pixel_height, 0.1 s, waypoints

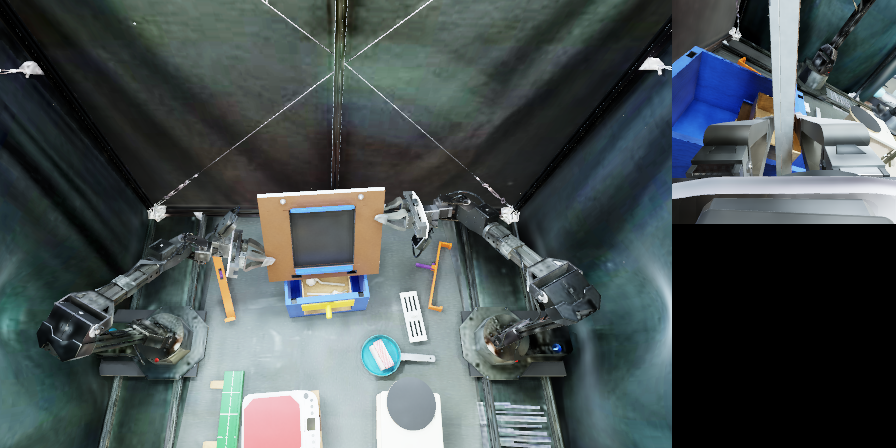R 123 905 476, -99 2 -11, -9 45 89, 15. L -150 1002 398, 97 23 -2, 9 -45 -89, 15. Camera 1238, 2 90 45, 100 -2 0

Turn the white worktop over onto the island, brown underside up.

R376213310469501498485 L272261230470499495485
